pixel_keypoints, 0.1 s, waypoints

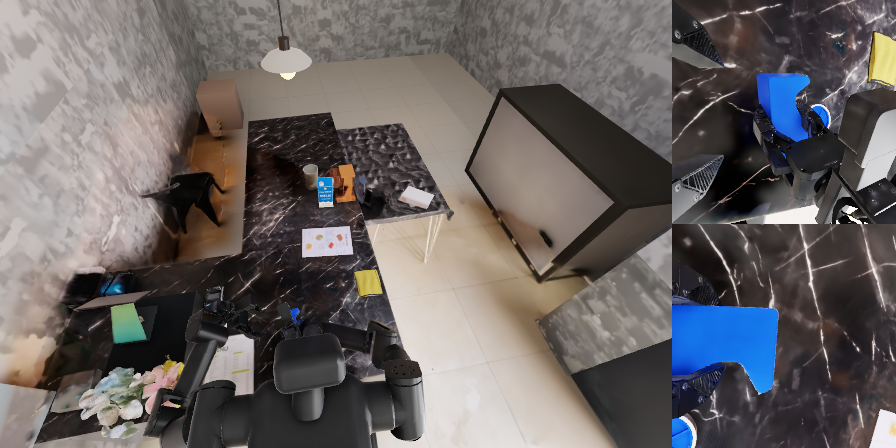R -197 469 1315, -15 18 97, 91 -36 21, 55. L -311 431 1225, 54 45 71, 23 73 -65, 89. Camera 1397, -1 -63 -78

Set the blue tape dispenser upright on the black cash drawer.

R461662494458652501464645492 L414635500436661502434629496
